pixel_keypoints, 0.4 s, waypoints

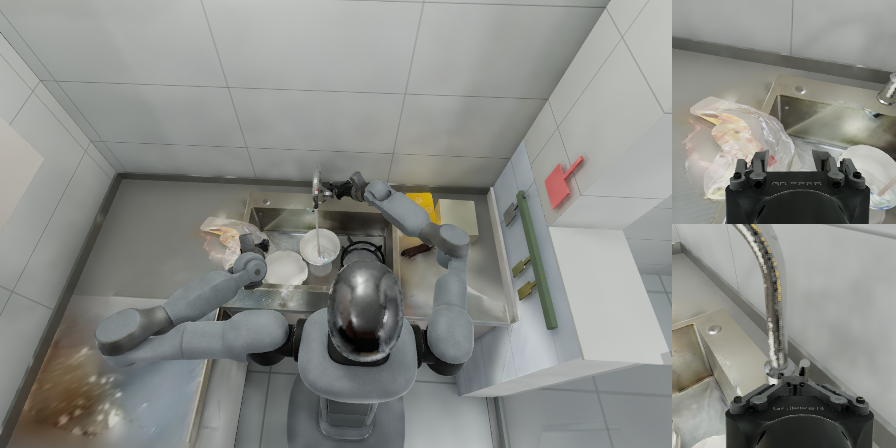R -34 -155 1577, -64 -15 76, 63 -66 40, 0. L -296 64 1358, -14 -24 96, 98 -18 10, 54. Camera 1590, 0 -50 -86

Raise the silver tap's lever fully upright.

R513453492494451493497446493 L419540500432523500409528500
